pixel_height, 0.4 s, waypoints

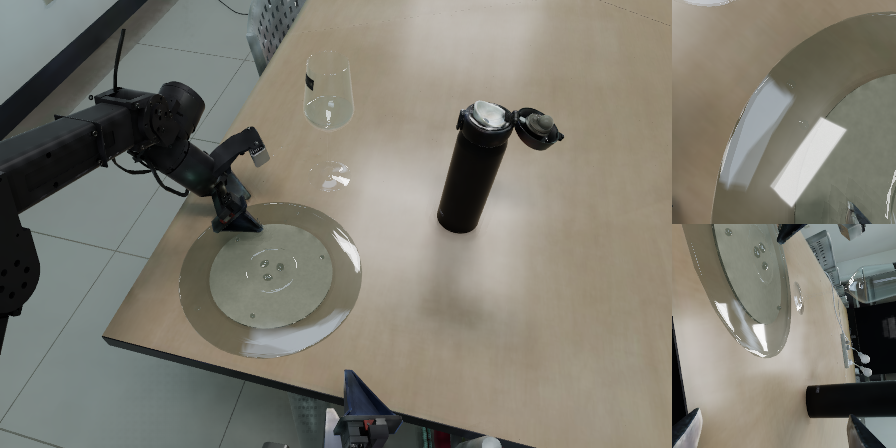R 7 522 167, -17 21 96, 26 -93 25, 69. L -137 572 482, 58 81 5, 35 -20 -92, 86. Camera 593, 0 78 62, 100 0 0

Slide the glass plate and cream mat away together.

R324419041498488468494 L250216013497501500501
